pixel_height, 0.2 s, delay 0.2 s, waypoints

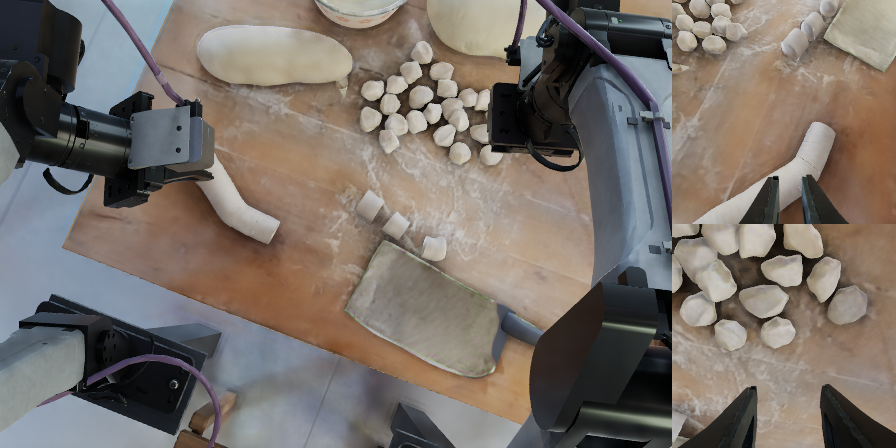R 215 675 195, 0 100 0, 100 0 -7, 33. L -139 615 146, 69 73 -3, 2 -7 -100, 11. Camera 763, 1 99 14, 100 -1 0

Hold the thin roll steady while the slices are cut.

done
